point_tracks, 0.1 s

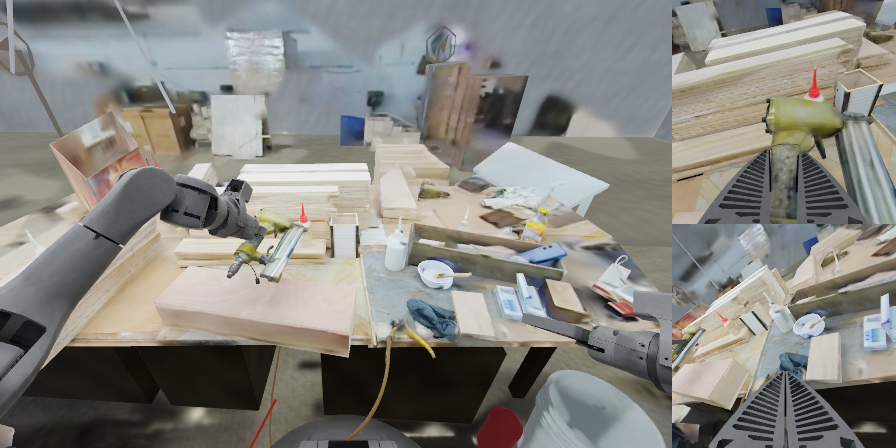R 399 197 558, -41 1 91, 85 37 37, 0. L -233 23 797, 6 18 98, 97 22 -10, 35. Base. Camera 659, 0 -86 -51
0: (606.5, 342.2, 0.448)
1: (526.8, 318.6, 0.554)
2: (532.4, 320.9, 0.562)
10: (240.1, 224.3, 0.679)
11: (265.6, 233.8, 0.794)
12: (248.0, 229.7, 0.800)
base: (0.000, 0.000, 0.000)

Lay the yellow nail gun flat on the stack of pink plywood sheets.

10: (231.0, 225.0, 0.682)
11: (251.2, 233.7, 0.798)
12: (244.8, 232.2, 0.800)
